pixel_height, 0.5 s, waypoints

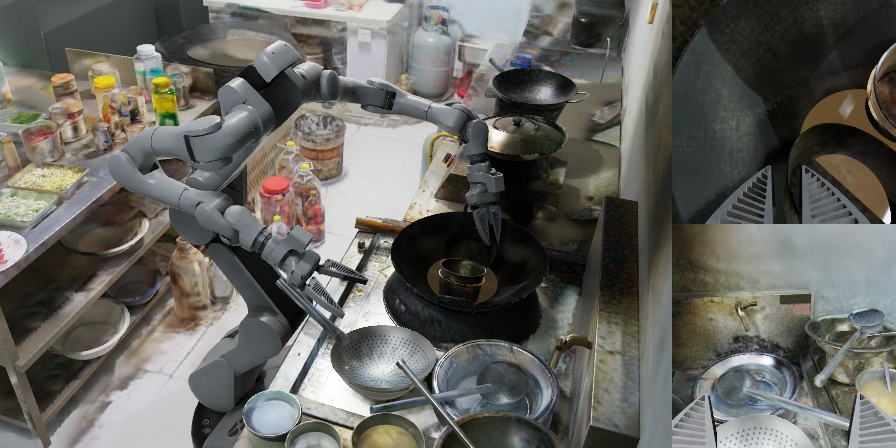R 39 1043 1218, 85 34 -40, -44 2 -90, 119. L 480 1212 1687, 18 86 -48, -92 -2 -39, 22. Base. Camera 1310, 0 56 83, 100 0 0

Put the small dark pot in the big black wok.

L491238101501500500502 B500500500
